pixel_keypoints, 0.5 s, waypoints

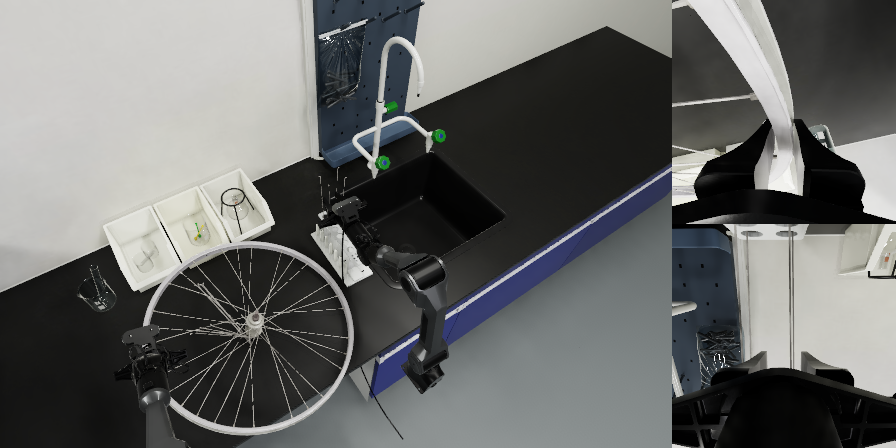R -14 -76 1353, -49 -70 51, -87 39 -30, 37. L -476 349 1126, -40 12 91, -88 23 -42, 14. Camera 1235, 0 -62 -79

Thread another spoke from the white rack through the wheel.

R516504500501460498490466502 L315717500309707501319701498
